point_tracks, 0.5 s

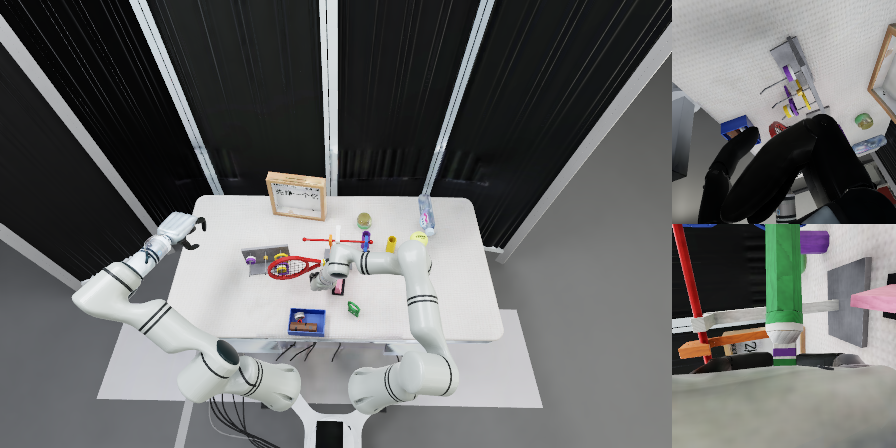R -32 135 1279, 23 -63 74, -10 74 66, 19, tips -15 98 107, -32 117 133, -29 87 77, -41 86 60, -60 81 54. L -430 43 1152, 52 43 74, 29 -90 33, 45, tips 19 90 118, 42 126 140, 36 84 80, 49 85 63, 64 81 53. Camera 1255, -1 -56 -83
0: (317.8, 288.5, 1.190)
1: (327.4, 258.7, 1.266)
2: (326.5, 266.2, 1.292)
3: (-0.015, 0.098, 0.107)
4: (-0.032, 0.117, 0.133)
5: (-0.029, 0.087, 0.077)
6: (-0.041, 0.086, 0.060)
7: (-0.060, 0.081, 0.054)
10: (167.9, 220.8, 1.064)
11: (204.5, 228.2, 1.163)
12: (196.1, 246.9, 1.142)
13: (0.019, 0.090, 0.118)
14: (0.042, 0.126, 0.140)
15: (0.036, 0.084, 0.080)
16: (0.049, 0.085, 0.063)
17: (0.064, 0.081, 0.053)

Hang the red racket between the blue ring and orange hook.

0: (326.1, 285.6, 1.195)
1: (335.1, 259.2, 1.281)
2: (334.7, 263.3, 1.294)
4: (-0.032, 0.116, 0.133)
10: (167.8, 220.8, 1.064)
11: (204.8, 227.5, 1.164)
12: (195.8, 247.6, 1.141)
